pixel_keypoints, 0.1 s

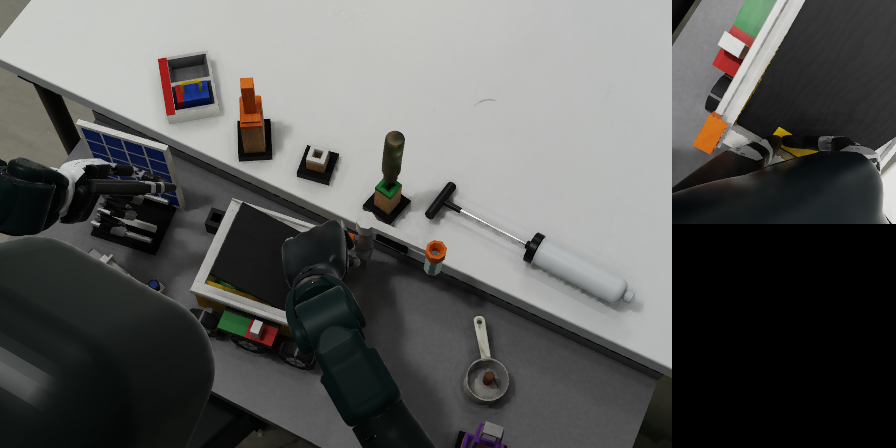R -36 84 1280, -15 44 89, -21 -89 40, 0, tips -25 105 163, -33 132 192, -35 84 132, -58 91 125, -76 101 110. L -212 -49 1235, 91 -19 38, -41 -19 89, 25, tips 35 83 176, 43 146 193, 45 88 133, 67 94 123, 84 103 107. Camera 1214, 0 -44 -90

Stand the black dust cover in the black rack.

R486541501474608501471588501i500500500 L268517499355499507367493503t500501500i500500500
